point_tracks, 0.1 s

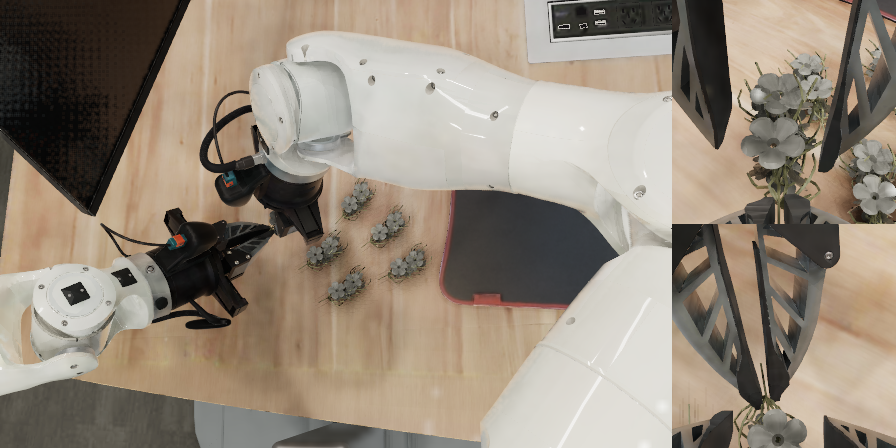R -69 -13 791, -23 41 88, -44 -85 28, 33. L -92 14 814, 71 -32 62, 60 75 -29, 4. Camera 842, -17 -23 -96
0: (295.7, 165.3, 0.685)
1: (288.0, 232.2, 0.784)
2: (269.9, 195.2, 0.798)
10: (179.9, 270.9, 0.740)
11: (267.7, 242.6, 0.811)
12: (257.1, 228.4, 0.818)

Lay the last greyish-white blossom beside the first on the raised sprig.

0: (295.2, 164.6, 0.681)
1: (287.7, 232.1, 0.779)
2: (269.2, 194.8, 0.794)
10: (179.9, 270.9, 0.740)
11: (266.9, 241.5, 0.812)
12: (257.9, 229.4, 0.817)
